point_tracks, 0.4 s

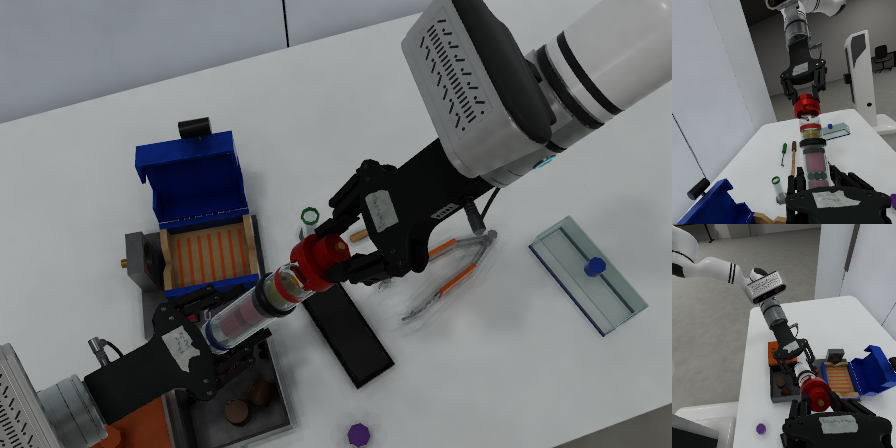R 2 20 469, -65 48 59, -24 -87 44, 26. L -83 84 537, 78 -42 46, 52 84 -12, 34. Camera 679, 0 -40 -92
0: (456.4, 166.9, 0.398)
1: (345.9, 275.6, 0.459)
2: (331.9, 223.7, 0.480)
10: (115.1, 391.0, 0.482)
11: (258.1, 343.7, 0.534)
12: (227.7, 291.8, 0.541)

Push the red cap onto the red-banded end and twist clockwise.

0: (445.4, 178.7, 0.406)
1: (335.7, 277.2, 0.469)
2: (325.3, 238.6, 0.484)
10: (115.1, 391.0, 0.481)
11: (254.0, 336.8, 0.535)
12: (231.7, 298.6, 0.540)
